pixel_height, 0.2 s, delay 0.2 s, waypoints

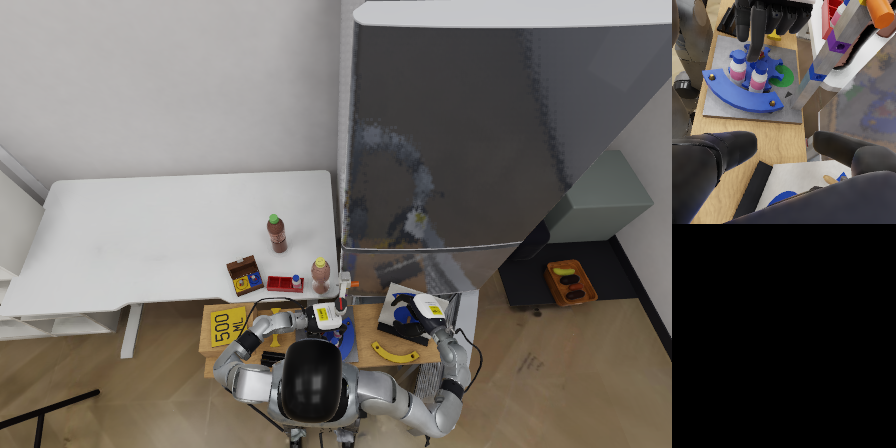R 218 1151 380, -73 66 16, -4 -27 96, 44, tips -19 93 191, -20 151 198, -18 100 111, -38 101 108, -57 105 101. L 16 1251 335, 26 93 -25, 91 -15 38, 44, tips 10 93 193, 11 152 198, 12 102 112, 31 108 109, 50 113 101. Camera 1278, 2 85 53, 100 -2 0

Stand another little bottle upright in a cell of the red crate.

R396314127500500501506t500501500i500500500l500500500 L333337028498499498508t500501500i500499500l500500500
